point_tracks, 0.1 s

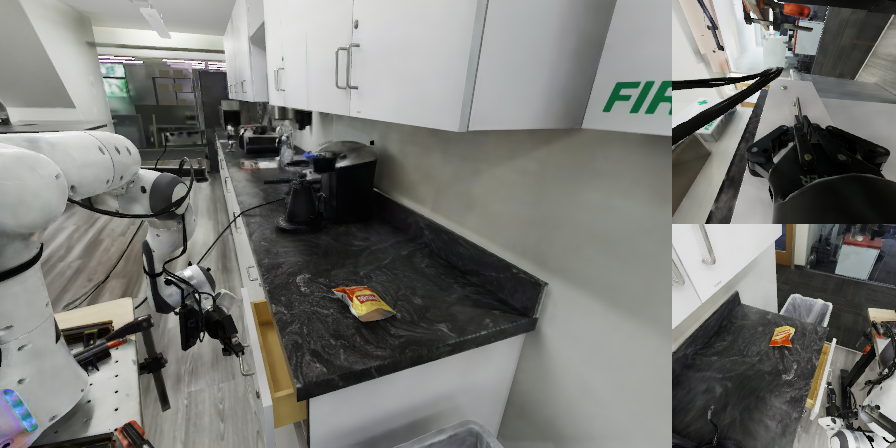R -258 336 866, 66 29 -70, -7 94 32, 10. Camera 707, 2 -93 -36
0: (220.5, 327.3, 0.950)
1: (238.8, 345.6, 0.861)
2: (239.0, 354.9, 0.871)

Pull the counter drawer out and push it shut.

0: (239.3, 323.2, 0.969)
1: (260.2, 342.5, 0.884)
2: (260.2, 348.5, 0.891)
